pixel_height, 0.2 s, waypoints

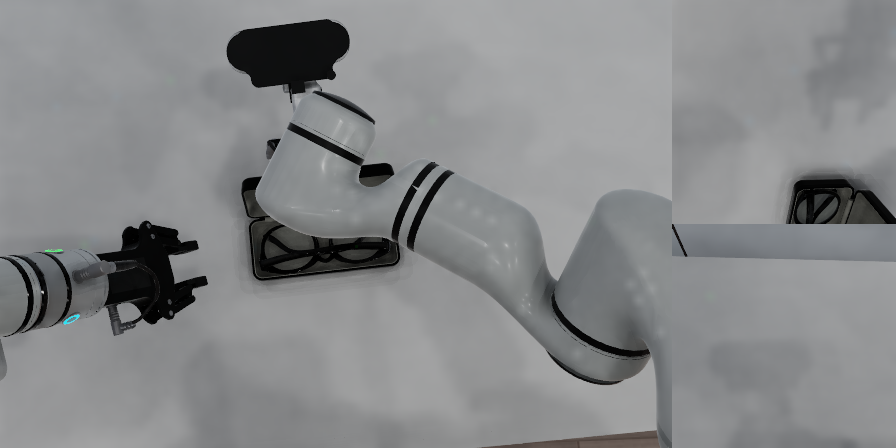R -23 838 319, -4 93 37, 99 0 12, 40. L -142 786 177, 44 84 30, -26 -20 94, 29. Camera 924, 0 96 27, 100 0 0

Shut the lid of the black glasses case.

R316168083500500500501 L187266137500500500501
